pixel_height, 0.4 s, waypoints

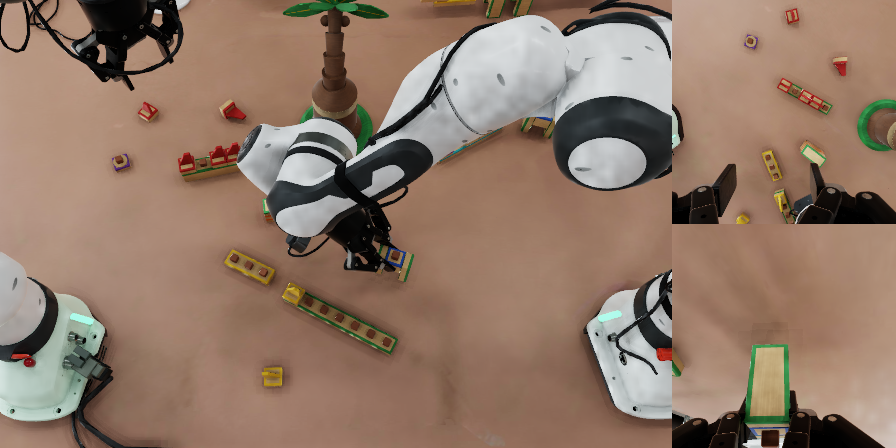R 82 983 356, 65 71 -27, 33 6 94, 32. L -276 645 517, 0 100 0, 74 0 67, 65. Camera 1048, -2 92 40, 100 2 0

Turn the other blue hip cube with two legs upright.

R391253049506500496468 L148070404500500500499
